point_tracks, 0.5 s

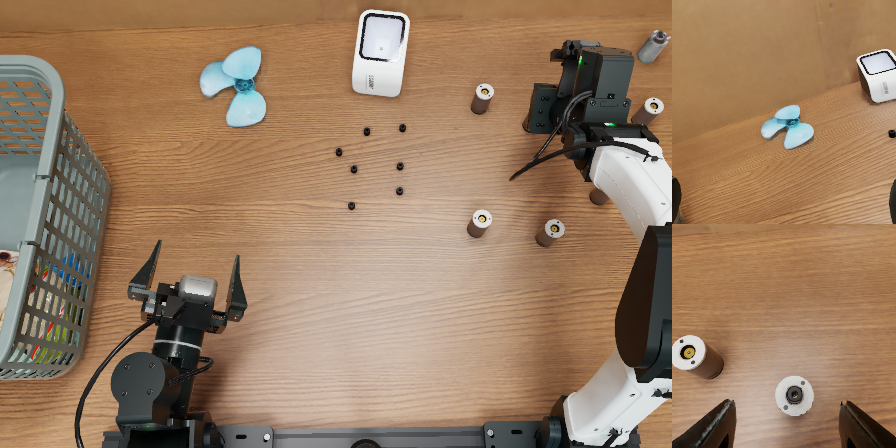R 334 -196 884, 5 -44 90, 100 4 -3, 48. L -179 43 740, 12 -92 38, 96 21 20, 94. Camera 902, -4 -33 -94
0: (577.1, 118.9, 0.776)
1: (529.1, 97.3, 0.885)
2: (573.6, 98.8, 0.883)
10: (177.6, 349.8, 0.695)
11: (241.9, 265.9, 0.752)
12: (153.6, 248.6, 0.729)

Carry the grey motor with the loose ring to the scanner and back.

0: (573.8, 116.6, 0.788)
1: (528.1, 94.1, 0.896)
2: (572.2, 95.2, 0.892)
